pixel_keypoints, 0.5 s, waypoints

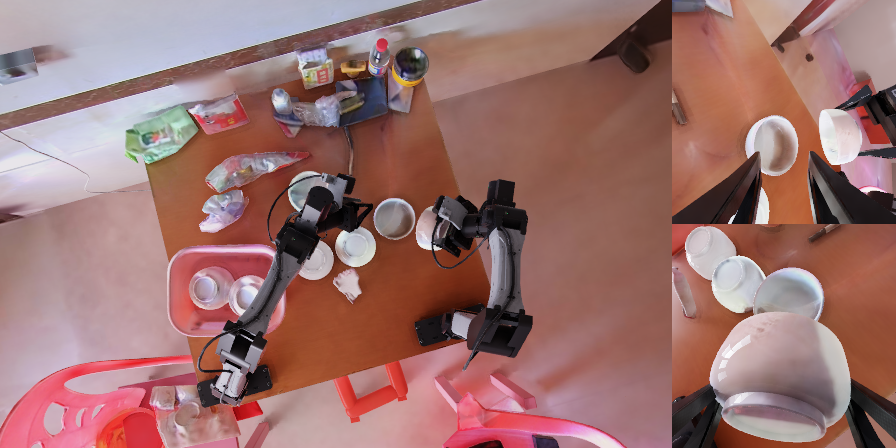R 268 7 1316, -58 3 82, 39 -87 30, 93. L 65 -47 1289, 75 -29 59, 66 30 -69, 39. Camera 1461, -1 -7 -100

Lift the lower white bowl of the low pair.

R642491529610515545622482532 L518494541551479562530460546
